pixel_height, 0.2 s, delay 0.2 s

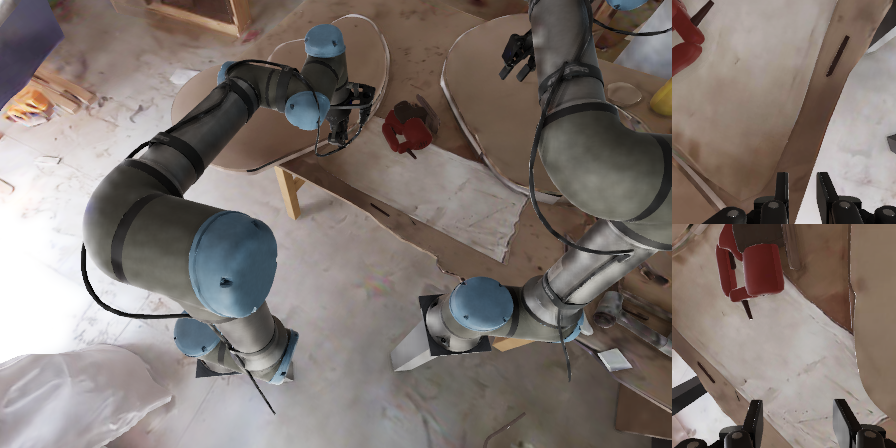R 428 601 724, -25 97 -5, 95 26 17, 50. L 4 729 634, 13 99 6, -22 8 -97, 22. Camera 965, -2 89 46, 100 2 0

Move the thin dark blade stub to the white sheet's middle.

R513075364500500500501 L401181149499565512499
